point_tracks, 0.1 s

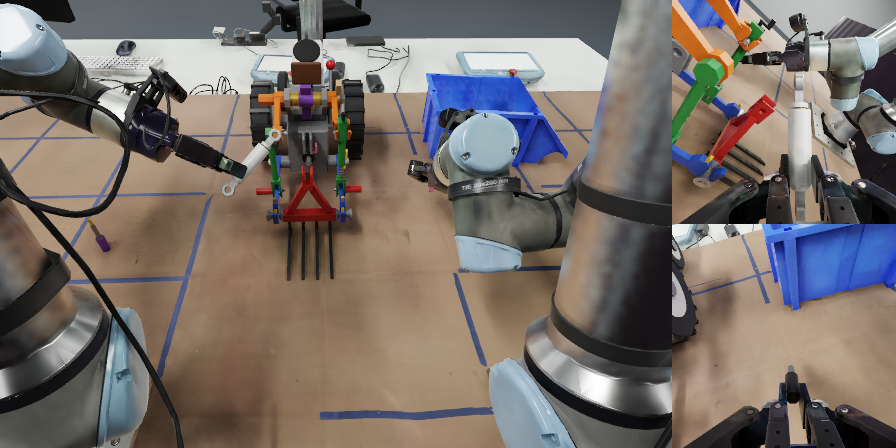R 199 -84 777, 6 3 100, 96 26 -7, 14. L -152 -84 615, 92 38 11, 11 3 -99, 21. Camera 562, 1 -71 -70
0: (449.3, 172.2, 0.657)
1: (427.4, 179.9, 0.778)
2: (444.0, 184.1, 0.776)
10: (166.1, 139.7, 0.601)
11: (237.6, 169.3, 0.594)
12: (241.2, 172.0, 0.635)

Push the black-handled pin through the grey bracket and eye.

0: (456.0, 149.5, 0.647)
1: (416.0, 163.3, 0.759)
2: (424.7, 167.2, 0.764)
10: (197.3, 111.5, 0.579)
11: (268.0, 155.0, 0.616)
12: (264.3, 157.3, 0.634)
